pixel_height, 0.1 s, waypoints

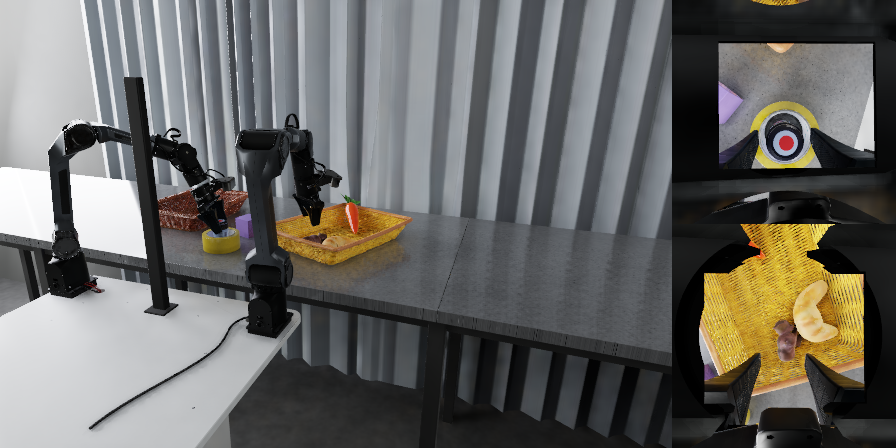R -67 381 1227, 11 97 22, 44 15 -89, 59. L -335 421 1273, 42 91 -2, 1 -3 -100, 71. Camera 493, 0 31 95, 100 -1 0

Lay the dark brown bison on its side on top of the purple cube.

R311216113501500500499 L220224073500501499501
